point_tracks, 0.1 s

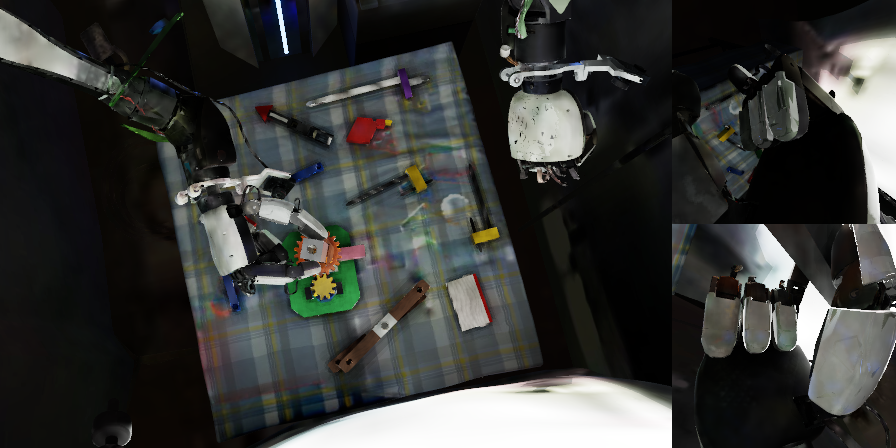R -28 36 978, 93 15 -33, 18 -98 7, 24, tips 39 99 71, 40 48 77, 22 77 8, 37 76 -6, 51 75 -20. L 304 -118 1016, 0 12 99, 5 99 -12, 29, tips 45 -97 68, 42 -41 69, 27 -70 9, 41 -69 -5, 55 -66 -17. Camera 1104, 0 -20 -98
0: (235.0, 236.6, 1.017)
1: (312.1, 267.0, 0.976)
2: (318.2, 234.6, 0.979)
3: (0.039, 0.099, 0.071)
4: (0.040, 0.048, 0.077)
5: (0.022, 0.077, 0.008)
6: (0.037, 0.076, -0.006)
7: (0.051, 0.075, -0.020)
10: (585.1, 115.5, 0.896)
11: (557.1, 156.0, 1.013)
12: (554.3, 121.2, 1.018)
13: (0.045, -0.097, 0.068)
14: (0.042, -0.041, 0.069)
15: (0.027, -0.070, 0.009)
16: (0.041, -0.069, -0.005)
17: (0.055, -0.066, -0.017)

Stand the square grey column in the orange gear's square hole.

0: (235.3, 235.9, 1.017)
1: (314.1, 259.1, 0.978)
2: (317.9, 238.3, 0.981)
3: (0.040, 0.099, 0.071)
10: (585.1, 115.5, 0.896)
11: (557.2, 157.7, 1.012)
12: (554.1, 119.5, 1.019)
13: (0.045, -0.096, 0.068)
